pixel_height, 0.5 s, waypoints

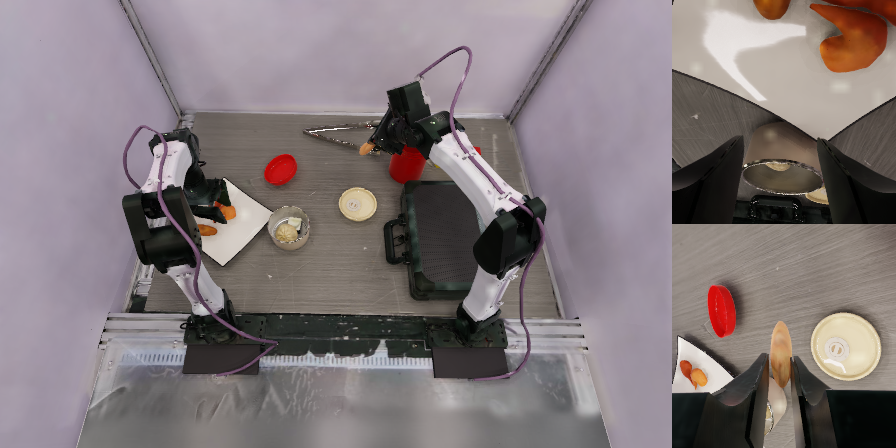R 112 729 623, -23 70 68, 84 49 -22, 14. L -294 869 493, 2 100 -10, 4 10 99, 51. Camera 981, 1 88 47, 100 -1 0

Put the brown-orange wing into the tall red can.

R419117254499502442486 L187219074504486540501
